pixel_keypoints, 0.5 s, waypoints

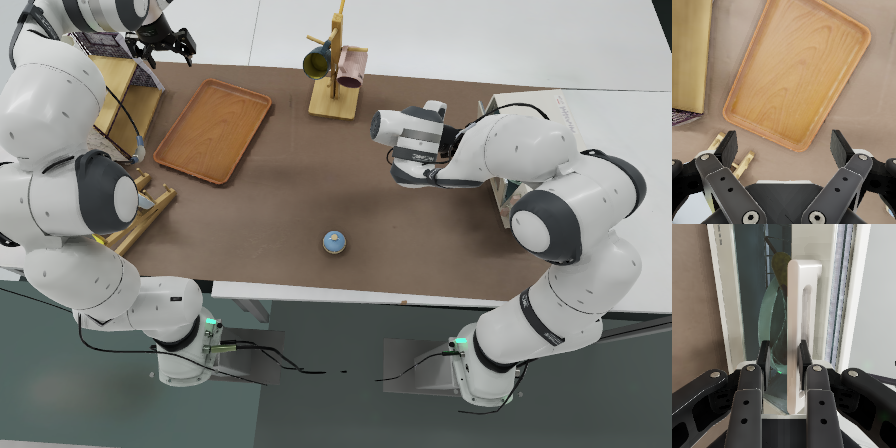R 401 -223 1104, 89 5 45, 43 -40 -81, 26. L -418 -405 998, -2 31 95, 100 -8 4, 88. Camera 1077, 2 -40 -92

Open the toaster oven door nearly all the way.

R576400574608412558617396551
